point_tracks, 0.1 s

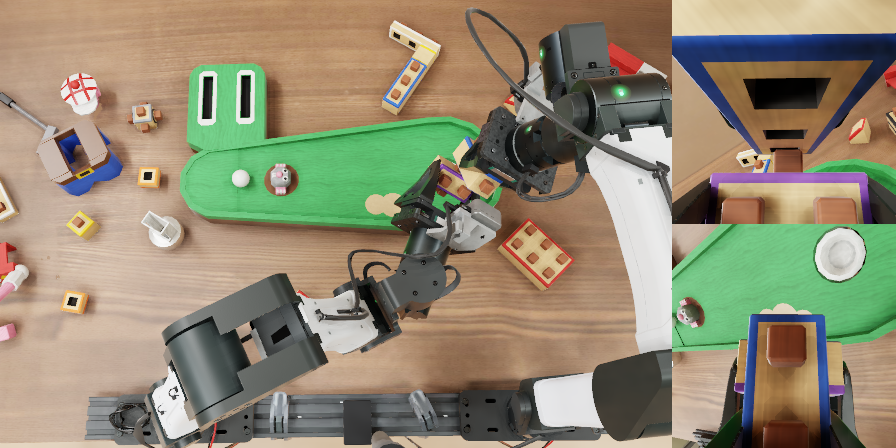R 181 -73 740, -40 13 90, 85 43 32, 31. L 161 -60 783, 37 -89 27, 84 45 31, 64. Camera 907, -1 -28 -96
0: (544.8, 143.0, 0.631)
1: (461.1, 158.2, 0.732)
2: (491.7, 176.5, 0.748)
10: (424.7, 259.3, 0.750)
11: (477.1, 193.9, 0.796)
12: (429.5, 165.1, 0.770)

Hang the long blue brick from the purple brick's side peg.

0: (544.8, 142.7, 0.631)
1: (464.9, 160.2, 0.734)
2: (488.1, 174.0, 0.746)
10: (425.8, 257.6, 0.748)
11: (475.1, 189.6, 0.790)
12: (434.5, 165.3, 0.769)
